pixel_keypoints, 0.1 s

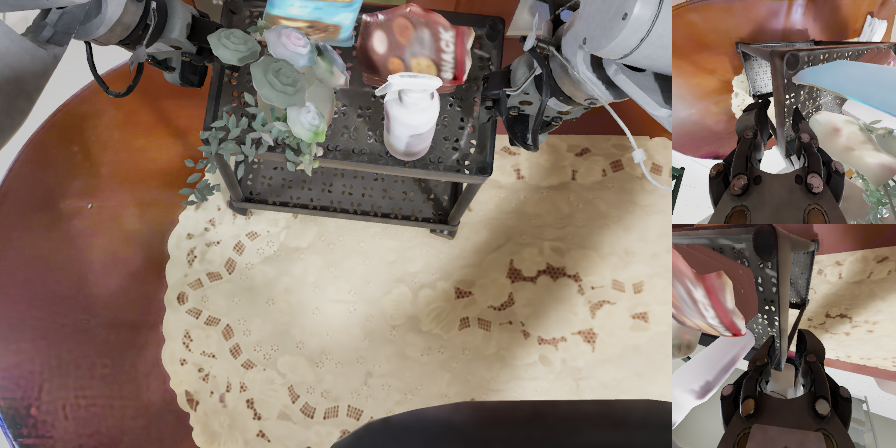R 160 -106 855, -32 17 93, 94 17 29, 28. L -117 -164 869, 47 15 87, 88 1 -48, 26. Camera 1094, 0 -21 -98

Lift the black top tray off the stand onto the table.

R728284503641336503677348501 L303193501398253503367258499
